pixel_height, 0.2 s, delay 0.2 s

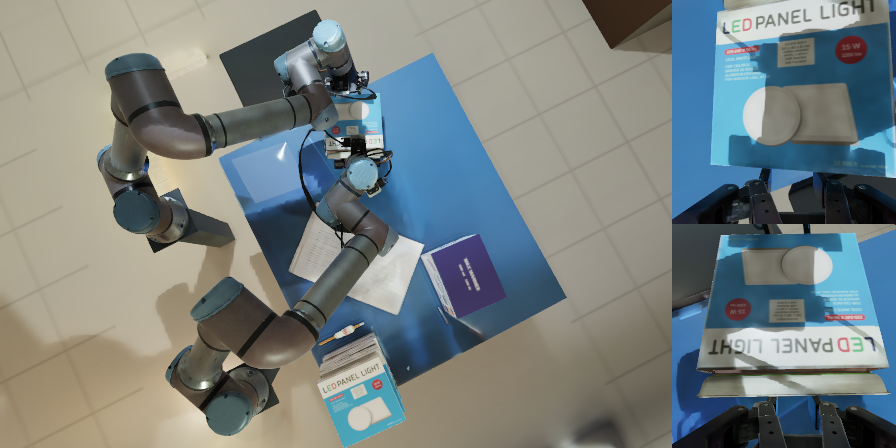R 64 1332 328, -2 94 34, 100 0 4, 34. L 50 1317 546, 22 97 -7, -97 22 -6, 45. Camera 1420, 0 100 10, 100 0 0

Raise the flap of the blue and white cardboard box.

R355154102500500500499 L351092103500500500499
